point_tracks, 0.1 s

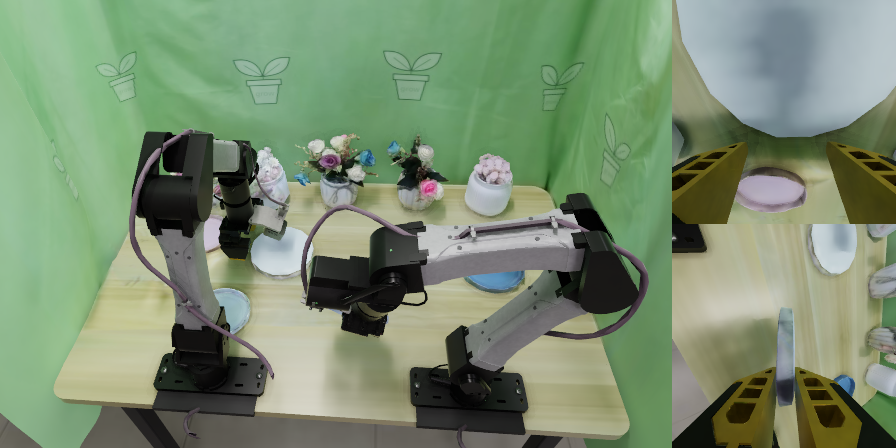R 41 144 811, -11 29 95, 25 -92 31, 13. L -202 37 1079, 1 68 73, -13 73 -67, 79. Camera 823, -2 -70 -72
0: (373.3, 298.9, 0.697)
1: (357.9, 318.9, 0.805)
2: (362.5, 299.8, 0.816)
10: (237.8, 202.4, 0.991)
11: (240.7, 257.4, 1.045)
12: (251.9, 224.4, 1.112)

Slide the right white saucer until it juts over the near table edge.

0: (384.9, 272.9, 0.720)
1: (368.2, 307.9, 0.816)
2: (370.3, 297.3, 0.827)
10: (247.2, 207.6, 0.993)
11: (248.2, 262.9, 1.045)
12: (261.4, 230.5, 1.113)
